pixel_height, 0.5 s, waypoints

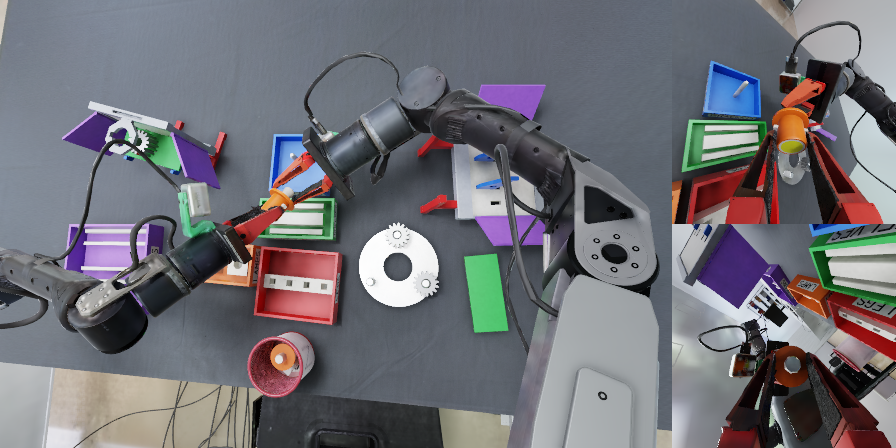R -171 519 123, -87 21 -44, 46 65 -60, 30. L -198 505 88, 62 50 61, 72 -68 -17, 29. Camera 676, -19 97 13, 98 19 0

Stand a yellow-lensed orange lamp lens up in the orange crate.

R314174169501501500501 L234217164485496503471
